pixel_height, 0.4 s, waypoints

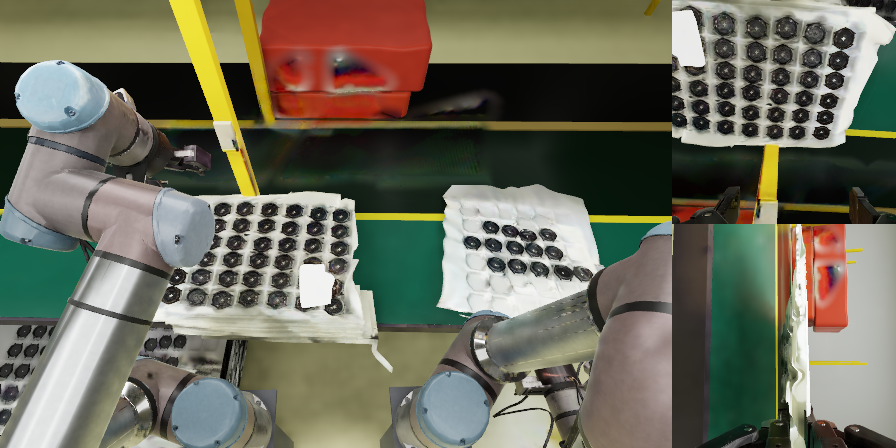R 445 873 332, -4 15 99, 2 -99 15, 13. L -296 522 481, -2 88 48, -100 -1 -2, 87. Camera 953, -1 82 57, 100 1 0

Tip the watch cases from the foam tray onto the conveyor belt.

R549268201468497504487
